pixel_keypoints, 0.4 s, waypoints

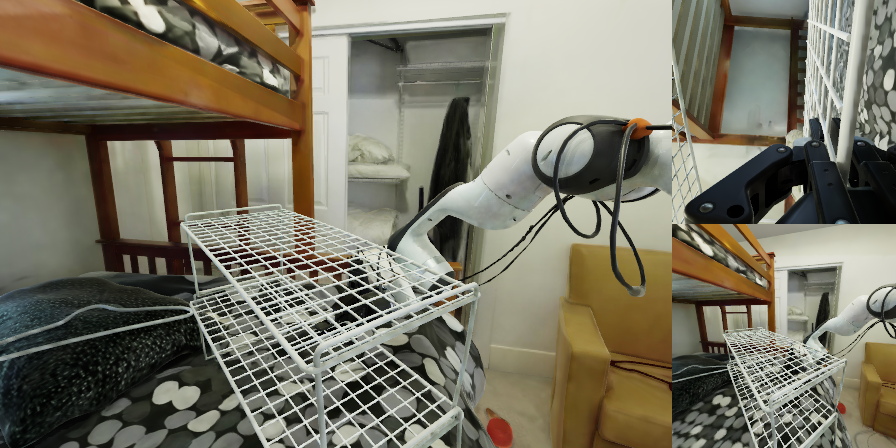R -27 211 653, -81 13 -57, -2 97 25, 8. Camera 562, 1 -98 -21

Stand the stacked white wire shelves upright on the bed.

R531641491487659490486673485
